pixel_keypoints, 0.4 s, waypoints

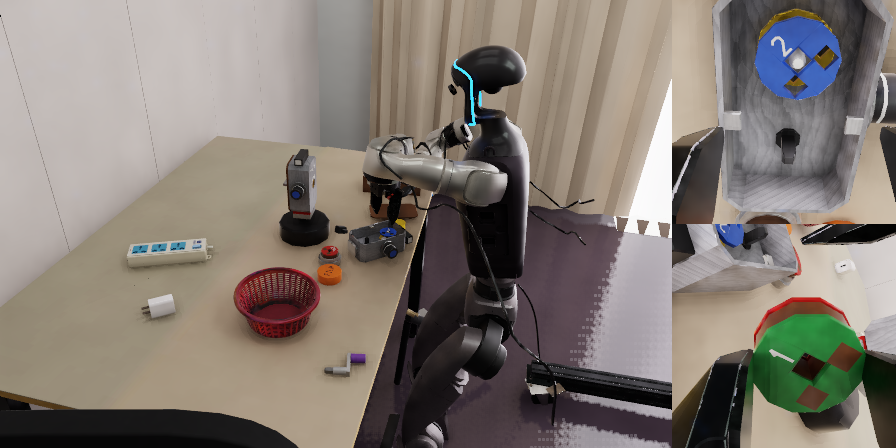R 153 -88 1441, -59 62 -51, -52 -78 -36, 39. L 114 -21 1334, 1 87 50, 50 43 -75, 59. Camera 756, 0 -86 -51

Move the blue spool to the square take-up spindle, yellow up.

R583409500561453495558444505 L556416504562497502544474507
